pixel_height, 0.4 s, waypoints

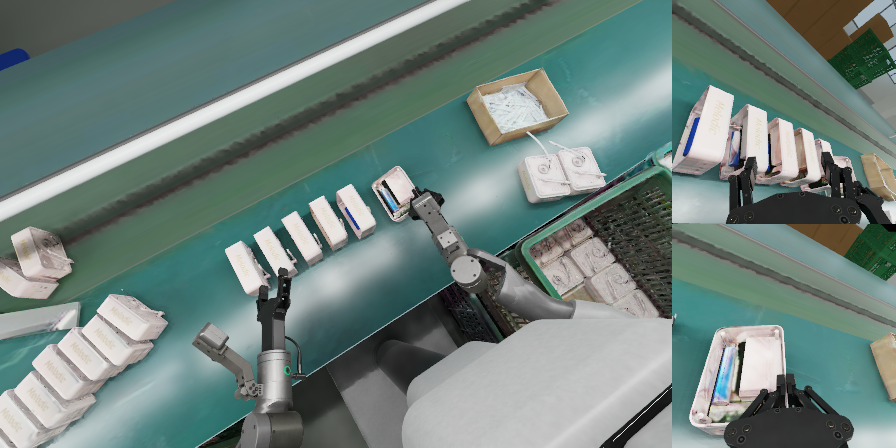R 205 737 318, -28 36 89, 78 -46 43, 2. L -126 631 74, -13 34 93, 60 -72 35, 72. Camera 815, 0 95 30, 100 0 0

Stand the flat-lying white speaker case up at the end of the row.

R401193100527497453498 L273282184500500500501
